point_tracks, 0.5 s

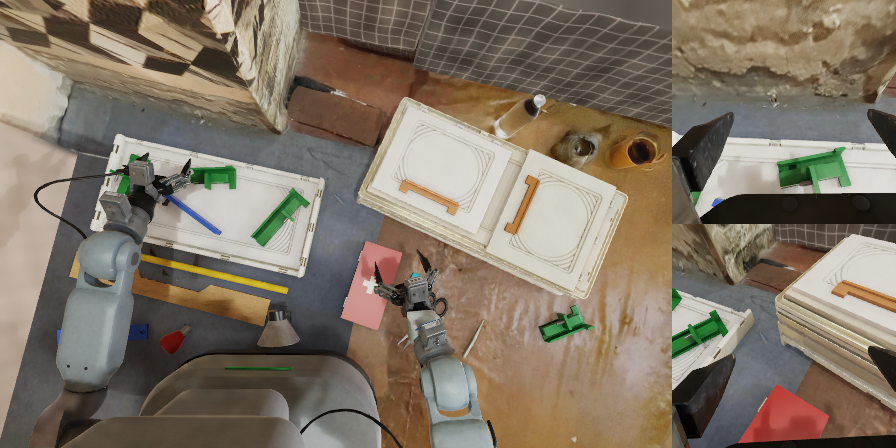R 140 75 877, -22 -75 63, 96 -27 2, 101. L -403 -165 908, 11 -77 63, 99 14 0, 101. Camera 1137, -2 -9 -100
0: (413.8, 300.7, 0.802)
1: (371.0, 262.7, 0.876)
2: (420.8, 248.9, 0.878)
10: (148.9, 191.2, 0.832)
11: (194.6, 159.6, 0.909)
12: (145.0, 152.6, 0.908)

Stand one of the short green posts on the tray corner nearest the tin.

0: (426.0, 313.8, 0.822)
1: (392.5, 269.6, 0.896)
2: (436.0, 264.7, 0.896)
